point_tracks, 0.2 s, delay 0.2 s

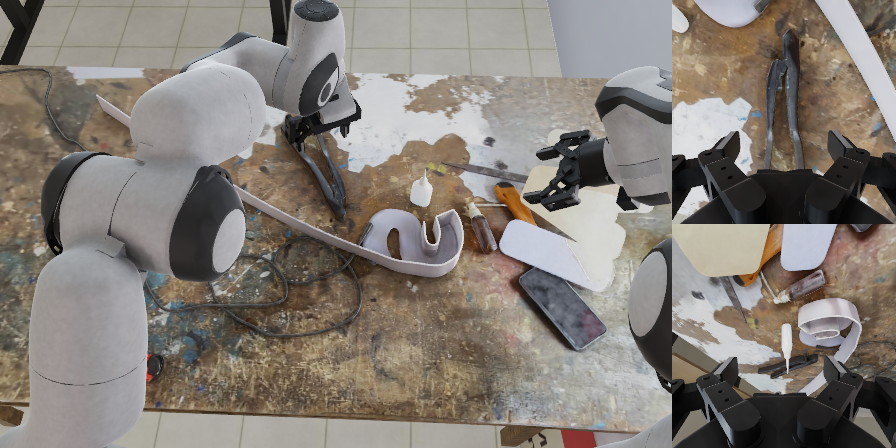R 354 -85 1041, -56 11 82, -37 85 -37, 85. L -27 -169 1180, 1 49 87, -91 36 -19, 85. Camera 1079, -1 -49 -87
0: (597.8, 163.3, 0.943)
1: (542.5, 152.7, 1.061)
2: (527.8, 201.1, 1.022)
10: (320.8, 100.3, 1.076)
11: (298.6, 149.1, 1.170)
12: (346.3, 131.8, 1.191)

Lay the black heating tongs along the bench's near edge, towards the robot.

0: (597.0, 163.7, 0.944)
1: (541.9, 153.2, 1.062)
2: (527.2, 201.6, 1.023)
10: (325.1, 106.5, 1.103)
11: (302.8, 153.5, 1.197)
12: (349.6, 137.0, 1.218)
